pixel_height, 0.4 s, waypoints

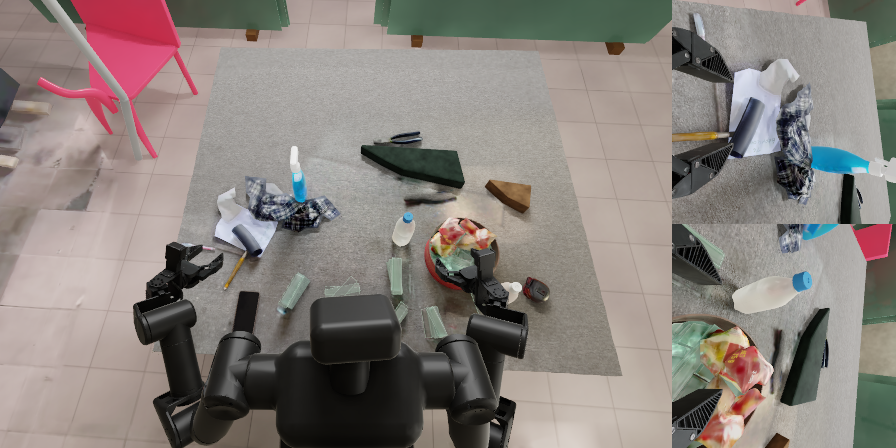R 347 1062 373, -22 58 78, 97 1 26, 108. L -415 1084 385, 28 63 72, 93 1 -38, 72. Camera 1238, -1 91 41, 100 2 0

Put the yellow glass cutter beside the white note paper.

L235264057470504511467
